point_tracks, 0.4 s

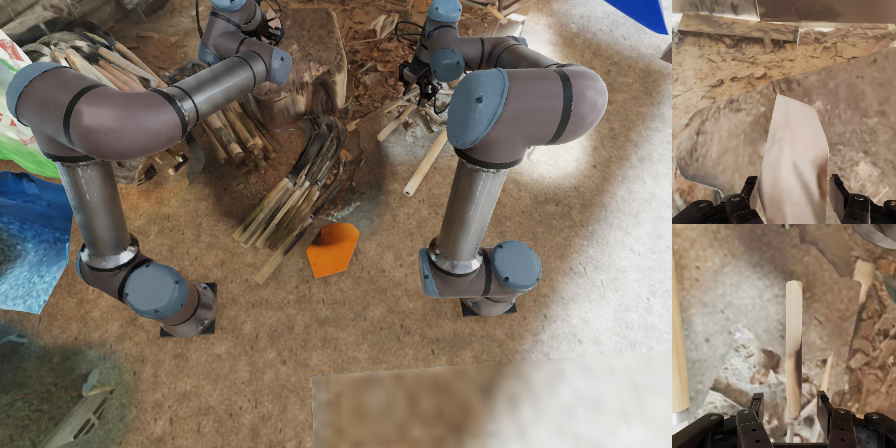R 239 -394 1224, -7 37 93, -76 -62 19, 49. L -203 -547 1168, 12 -13 98, 95 29 -8, 64. Camera 1077, -1 -40 -92
0: (423.8, 67.8, 1.112)
1: (422.2, 102.7, 1.217)
2: (404.4, 90.2, 1.230)
10: (253.8, 23.6, 1.050)
11: (280.4, 42.2, 1.165)
12: (253.7, 35.0, 1.171)

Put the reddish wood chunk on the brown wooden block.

0: (423.4, 68.4, 1.115)
1: (422.0, 103.1, 1.219)
2: (404.0, 90.6, 1.233)
10: (254.1, 24.3, 1.053)
11: (275.3, 41.4, 1.169)
12: (259.2, 37.0, 1.173)
